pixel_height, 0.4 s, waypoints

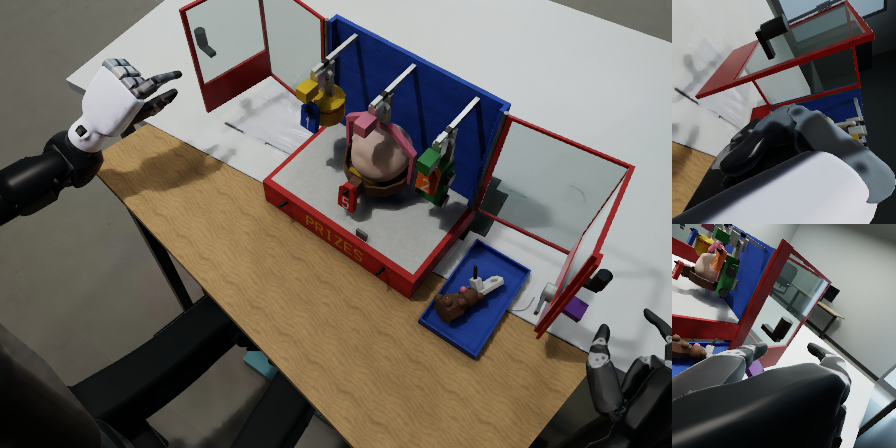R 342 628 262, -18 -1 98, 85 -50 15, 42, tips -22 102 165, -25 162 181, -27 98 112, -47 103 114, -63 103 107. L -256 635 667, 89 26 37, 36 -91 -22, 46, tips 48 103 159, 50 172 163, 42 111 102, 62 113 95, 78 117 89. Camera 821, 0 84 54, 100 0 0

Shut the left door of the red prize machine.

R624325193500500500505i500499500l500500500 L155063193484493484507t500500500i500500500
